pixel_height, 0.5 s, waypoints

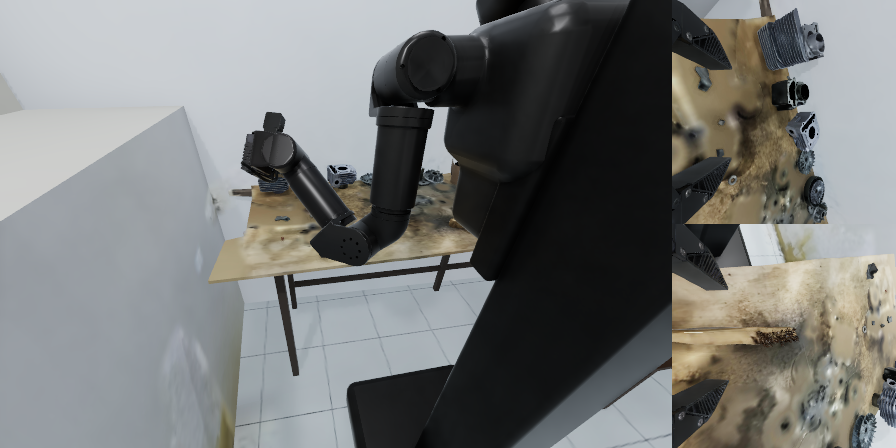R 587 498 795, -67 73 13, 20 0 98, 102. L -146 341 798, 20 59 79, 97 2 -26, 102. Camera 555, 0 55 83, 100 0 0

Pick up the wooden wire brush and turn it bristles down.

R492222029500495499459 L302178213517522524490
